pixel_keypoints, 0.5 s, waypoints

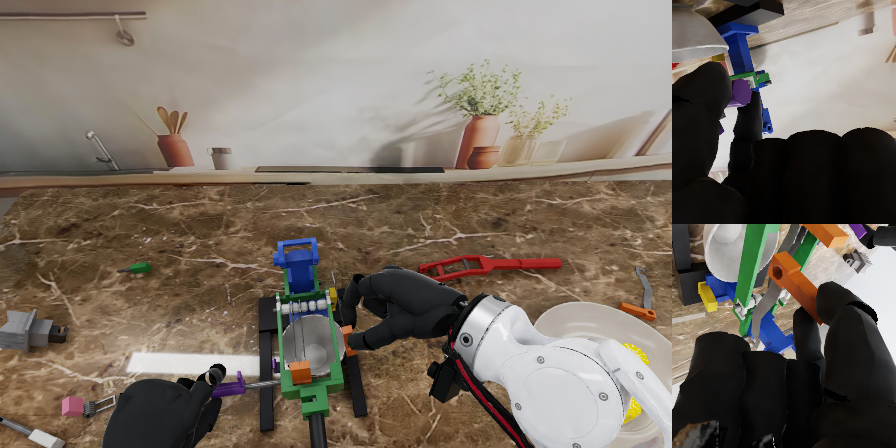R 13 129 471, -93 35 8, 12 52 -84, 9, tips 13 -140 193, 19 -150 181, -25 -133 94, -8 -135 88, 8 -125 80. L -155 220 511, 64 2 77, -11 -99 12, 13, tips -1 138 196, 5 154 185, -23 131 94, -13 128 84, 4 124 76. Camera 625, 0 -69 -73

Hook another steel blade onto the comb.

R580637530487670505489690521t500500500i500500500l500500500 L287799500384736499384760502t499500500i500500500
